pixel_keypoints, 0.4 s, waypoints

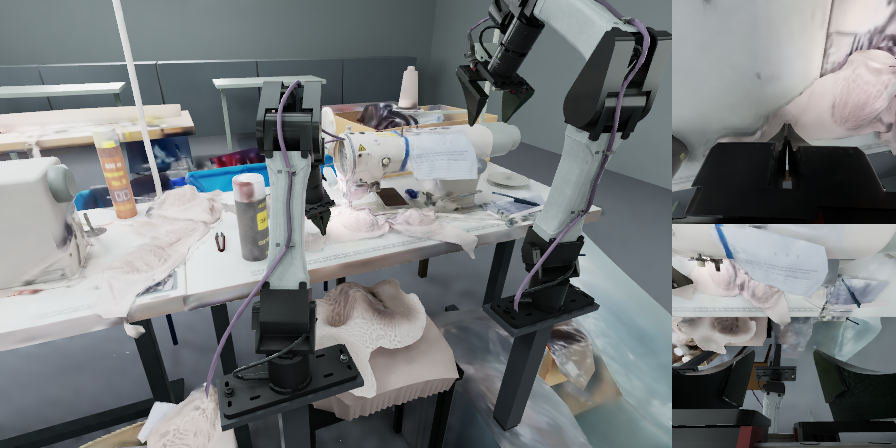R 337 -238 827, -17 57 80, 94 -16 31, 87. L -37 14 972, 7 65 75, 92 -34 21, 0. Camera 480, 0 -89 -46

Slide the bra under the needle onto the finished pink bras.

R681267500 L486473462488524462481527460
